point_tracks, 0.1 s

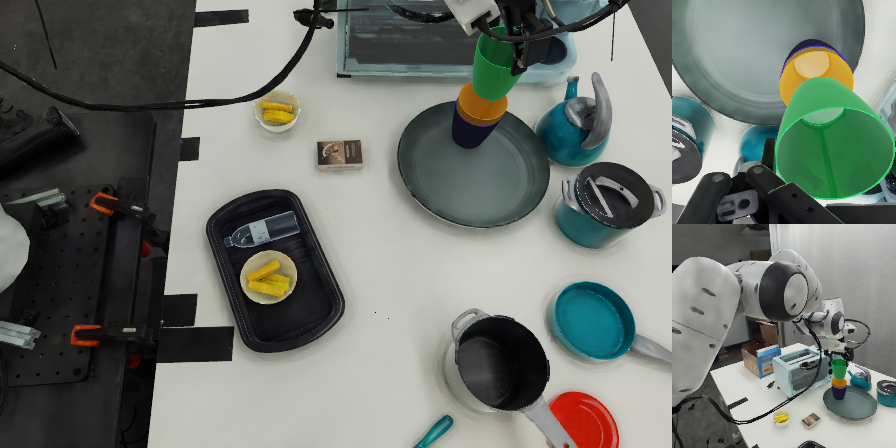R 235 -241 663, 21 38 90, -33 -84 43, 78. Camera 692, 1 -44 -90
0: (515.0, -21.8, 0.555)
1: (521.5, 75.9, 0.642)
2: (487.6, 27.9, 0.685)

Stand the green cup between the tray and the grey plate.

0: (509.5, -21.9, 0.552)
1: (510.2, 72.2, 0.644)
2: (482.4, 31.2, 0.678)
